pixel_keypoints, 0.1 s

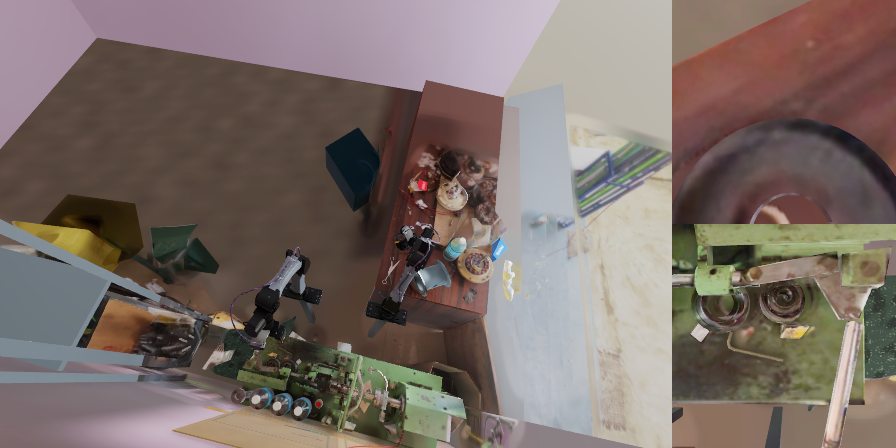R -287 470 1331, -10 79 60, -97 -20 10, 93. L 395 87 1940, -52 -19 83, 72 -62 31, 75. Camera 1713, 0 -44 -90

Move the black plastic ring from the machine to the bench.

R431642500445674499418663500 L579528501571513503559531500
